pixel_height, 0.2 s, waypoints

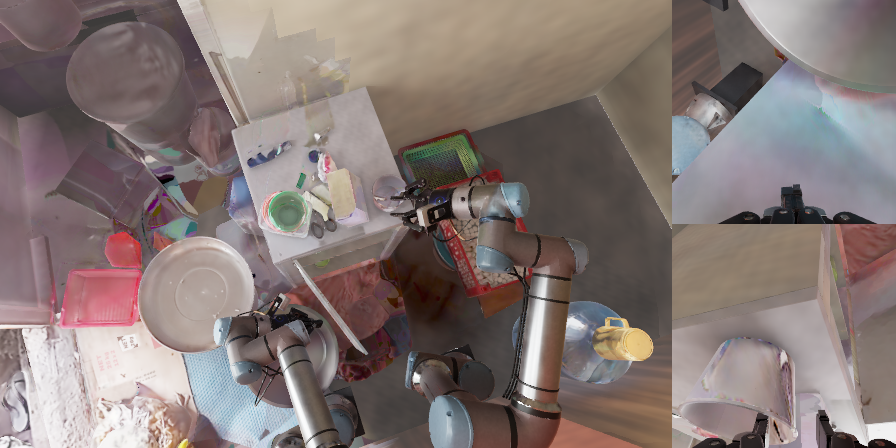R 161 1010 323, -75 64 15, -8 15 -99, 38. L -52 1317 32, 86 51 8, -39 52 76, 1. Camera 1705, 0 96 26, 100 0 0

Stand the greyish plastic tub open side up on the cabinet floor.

R390207683500500500501 L318323387500500500499
